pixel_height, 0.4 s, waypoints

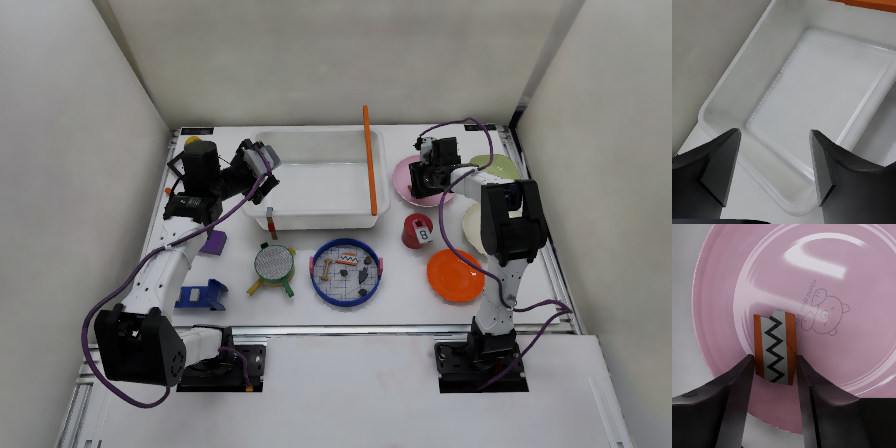R 247 924 683, -23 78 58, 95 4 32, 34. L -154 684 561, 66 31 68, 56 41 -72, 57. Camera 959, 0 85 52, 100 0 0

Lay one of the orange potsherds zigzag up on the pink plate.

R421189026506503498466 L269171275500500500501
